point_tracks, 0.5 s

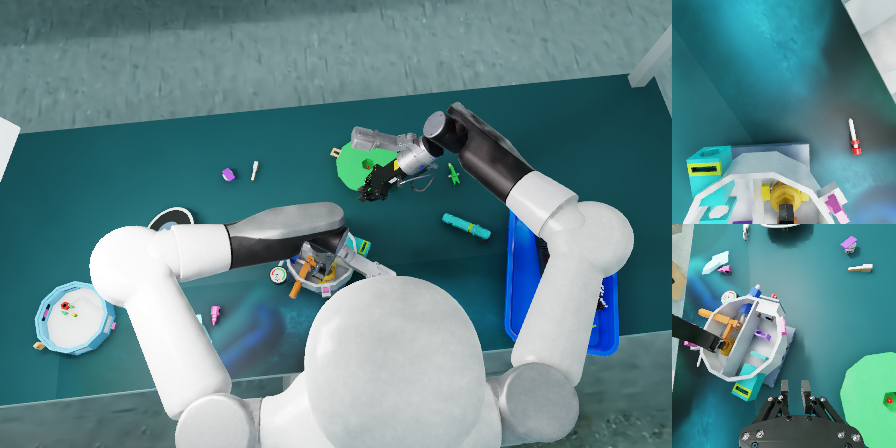R 65 -72 1183, -63 42 65, 1 -83 55, 16. L -20 105 1195, 2 36 93, -46 83 -31, 0. Camera 1260, -1 -36 -93
0: (400.6, 167.5, 1.105)
1: (364.1, 199.1, 1.173)
2: (363.8, 186.9, 1.193)
10: (325.2, 253.1, 1.083)
11: (325.4, 272.2, 1.192)
12: (329.3, 264.9, 1.198)

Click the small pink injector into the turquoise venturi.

0: (400.6, 167.4, 1.105)
1: (364.1, 199.1, 1.173)
2: (363.8, 187.0, 1.193)
10: (309.8, 248.4, 1.036)
11: (306.9, 275.7, 1.140)
12: (321.3, 255.1, 1.156)
